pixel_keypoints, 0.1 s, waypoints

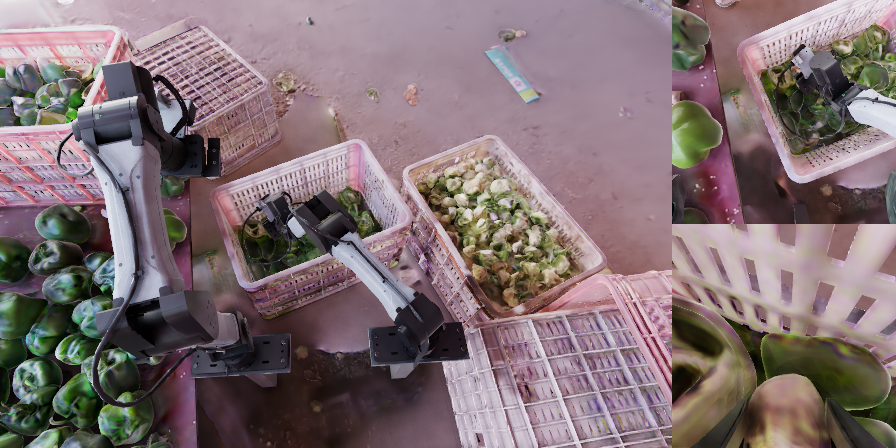R -219 -5 1277, -48 -5 88, 71 -61 35, 37. L -268 -108 692, -1 4 100, 100 -4 1, 98. Camera 1202, -2 -51 -86

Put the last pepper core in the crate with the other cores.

R450489466431494470442481468 L326391500
